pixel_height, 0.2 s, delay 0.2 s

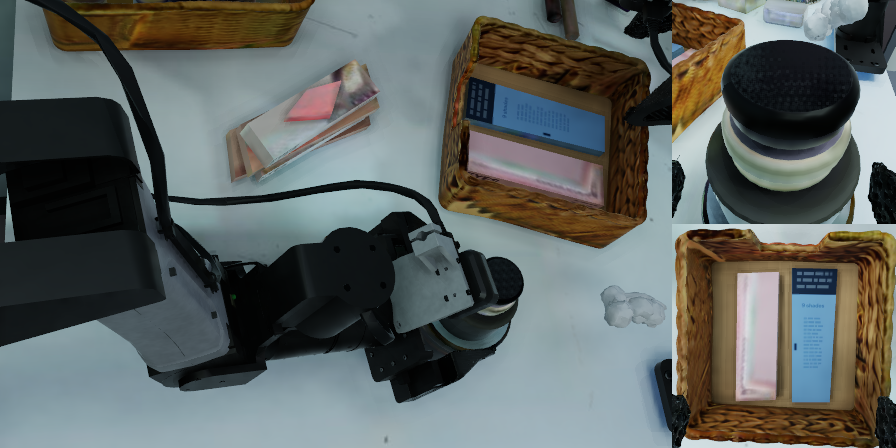R 410 568 427, -36 93 5, 15 0 99, 93. L 262 647 230, 92 30 25, 27 0 -96, 93. Camera 733, 21 89 40, 97 -23 0

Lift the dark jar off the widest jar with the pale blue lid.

R640072166500500500501 L472298091501501498501
